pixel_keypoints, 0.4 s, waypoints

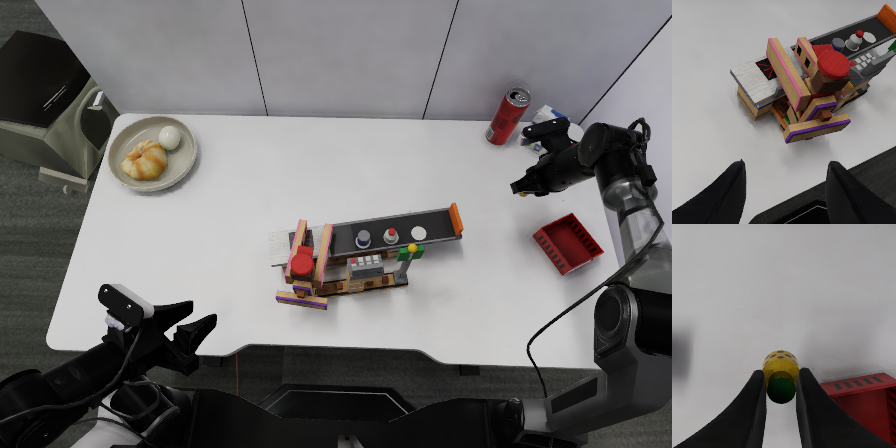R 369 -75 784, -3 14 99, 95 -31 7, 14. L -201 133 599, 51 -27 82, 85 31 -43, 40. Camera 859, -1 -42 -91

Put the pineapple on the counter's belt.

R704400469665427475675423473 L284703500376649502348625499
